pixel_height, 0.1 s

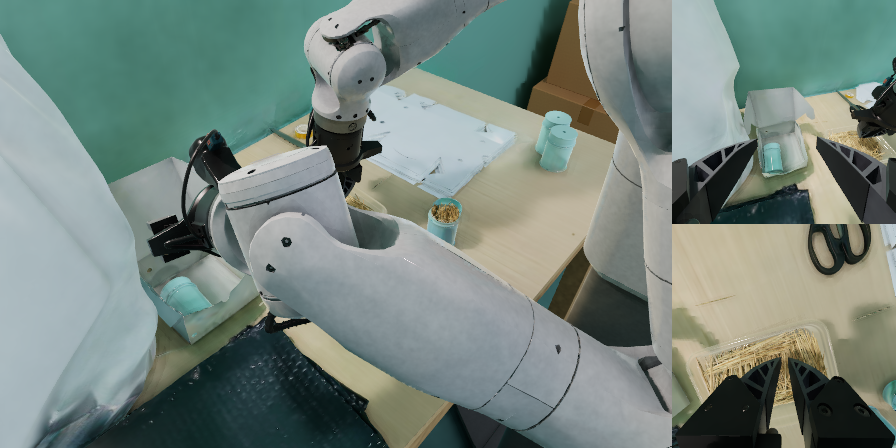R 0 562 659, -6 100 7, 90 3 43, 9. L -141 394 438, -44 57 69, 84 0 54, 80. Camera 616, 0 68 73, 100 0 0

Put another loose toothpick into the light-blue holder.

R340201066515499507499
